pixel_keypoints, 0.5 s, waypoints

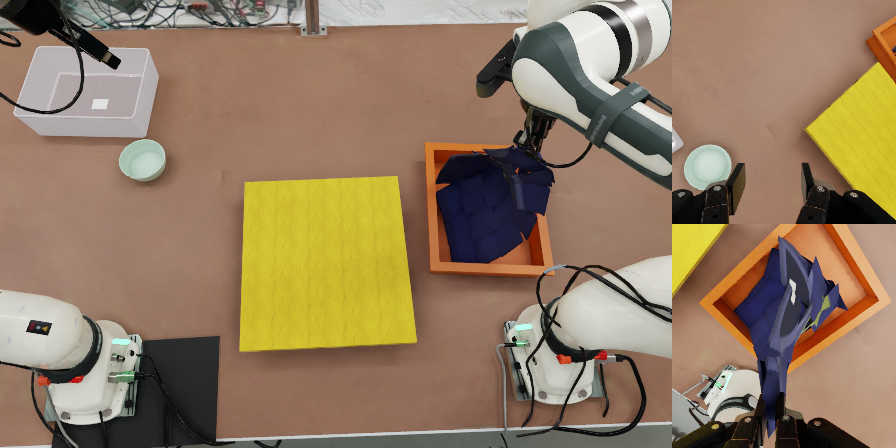R 361 -137 832, 20 53 82, 65 -70 29, 12. L -418 -301 825, 39 26 88, 75 46 -47, 50. Camera 1099, 1 -39 -92

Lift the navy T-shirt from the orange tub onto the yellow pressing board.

R733213295718318323722304322 L232231515306300494297273502
